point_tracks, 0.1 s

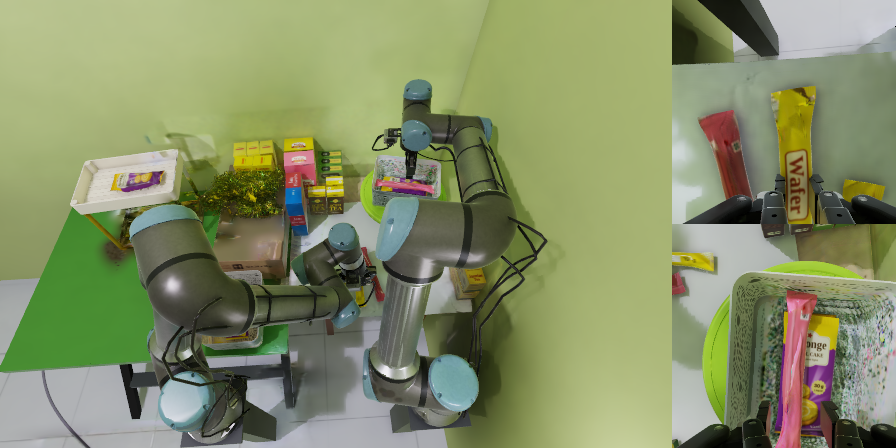R 248 -180 1183, 10 57 82, 10 -82 56, 44. L 75 192 1161, 18 52 83, -98 11 15, 21. Camera 1098, -2 -56 -83
0: (412.2, 143.9, 1.085)
1: (409.5, 177.8, 1.165)
2: (409.2, 163.9, 1.201)
10: (353.5, 266.5, 1.062)
11: (352.4, 282.3, 1.164)
12: (364.6, 281.3, 1.159)

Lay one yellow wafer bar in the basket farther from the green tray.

0: (413.8, 137.8, 1.064)
1: (411.6, 172.7, 1.144)
2: (410.0, 158.6, 1.180)
10: (353.8, 263.4, 1.044)
11: (352.7, 279.6, 1.148)
12: (365.2, 278.6, 1.141)
